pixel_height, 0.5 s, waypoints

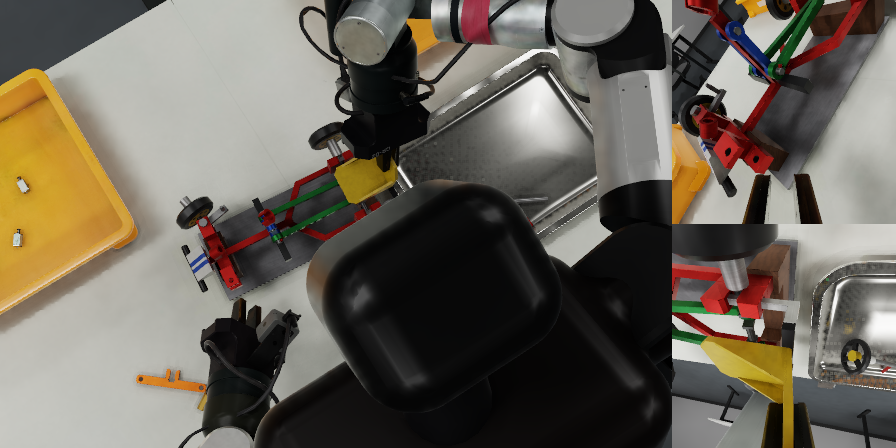R 72 1127 297, 9 85 -52, 87 19 45, 5. L -128 1201 91, 1 53 85, 76 54 -35, 16. Camera 1285, 0 98 18, 100 0 0

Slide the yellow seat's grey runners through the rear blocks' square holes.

R383163158500500500495 L247312084500500500499
